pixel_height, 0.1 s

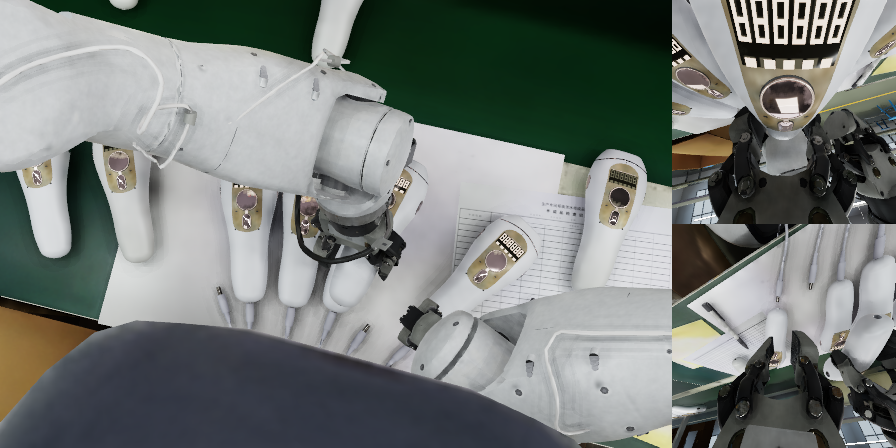R 110 874 14, -5 99 15, -80 -13 59, 23. L 30 867 98, 8 94 -32, 90 -21 -38, 54. Camera 974, 0 99 16, 100 0 0

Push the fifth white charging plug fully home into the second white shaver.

R430332100500500500501 L393267107498510495486
